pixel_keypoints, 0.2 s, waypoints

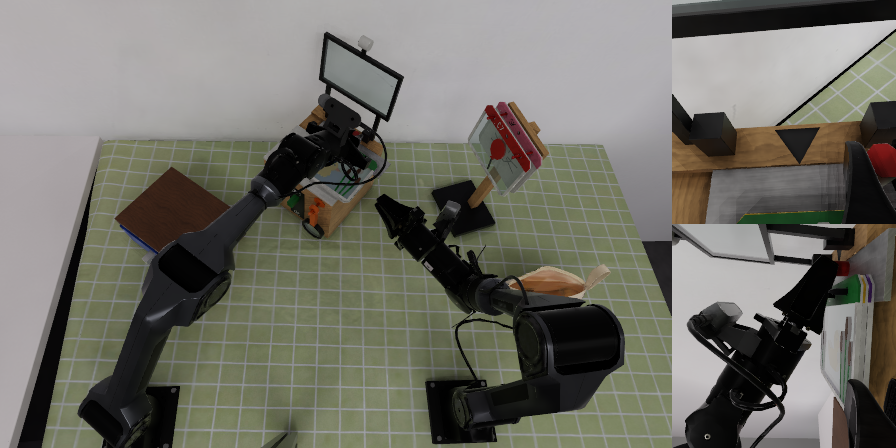R 94 -39 772, -63 -72 31, -6 43 90, 13. L 40 -182 827, 50 -38 78, 79 57 -22, 15. Camera 851, 7 -44 -90

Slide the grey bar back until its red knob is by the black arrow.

R590537500549463497546477503 L479381507514366508503355506
